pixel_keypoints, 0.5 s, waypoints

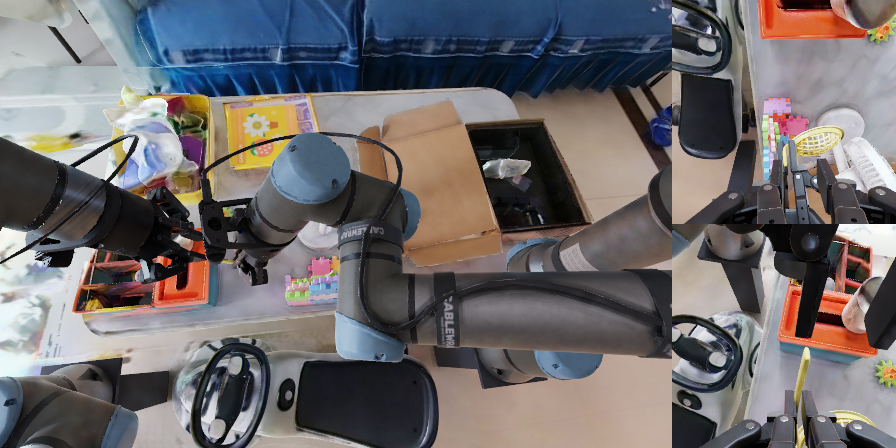R -174 67 576, -51 41 75, -27 -91 31, 8. L -217 36 506, 32 29 90, -13 -93 35, 30. Camera 827, 7 -38 -92

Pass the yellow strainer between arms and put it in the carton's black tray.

R502507457467557466464540461 L327432639377463614355501622
